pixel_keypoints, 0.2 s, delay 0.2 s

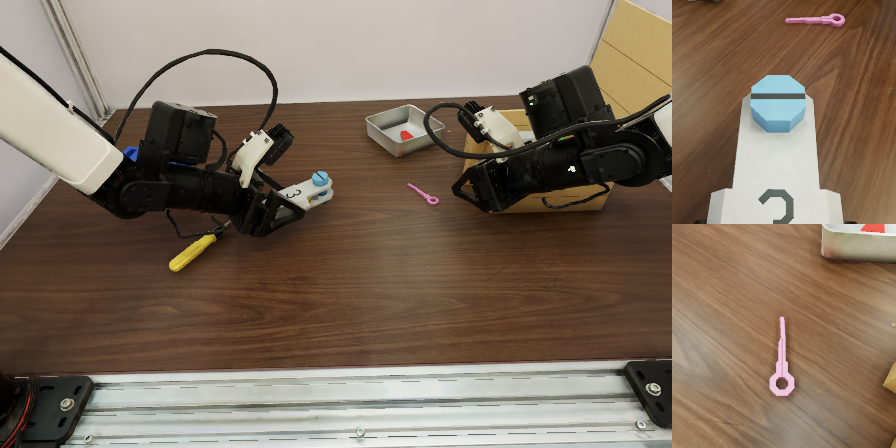R 201 -59 637, -43 7 90, 81 -41 42, 37. L -74 -32 641, 76 9 65, 51 54 -67, 55. Camera 454, -3 -75 -66

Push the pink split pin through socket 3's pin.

R674431567601462556627440557 L377452500457477522446460479
